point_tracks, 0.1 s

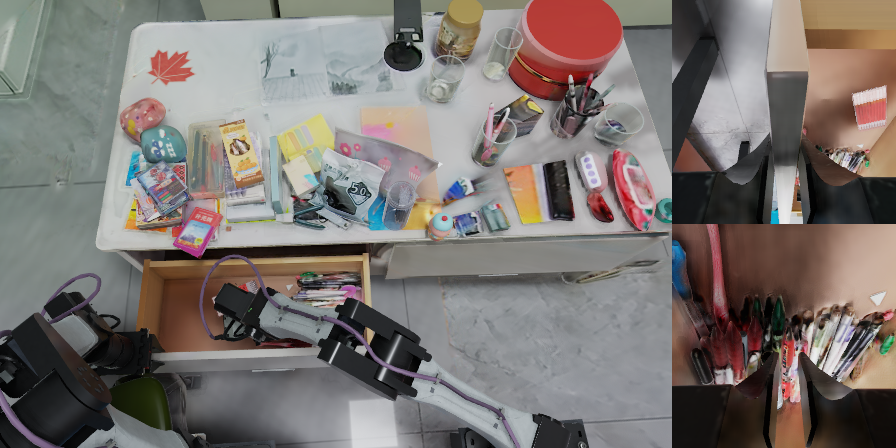R -88 212 1059, 2 23 97, -15 -96 23, 15. L -351 262 939, 0 37 93, -3 -93 37, 17. Camera 1362, 0 -39 -92
0: (290.0, 318.0, 0.942)
1: (297.0, 328.1, 1.055)
2: (294.9, 311.9, 1.063)
10: (132.3, 350.0, 0.828)
11: (157.5, 348.4, 0.946)
12: (155.5, 367.8, 0.932)

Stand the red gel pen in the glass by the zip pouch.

0: (289.3, 317.9, 0.942)
1: (296.5, 328.3, 1.055)
2: (294.4, 311.7, 1.063)
10: (131.7, 352.1, 0.826)
11: (157.1, 355.8, 0.941)
12: (156.0, 366.3, 0.933)
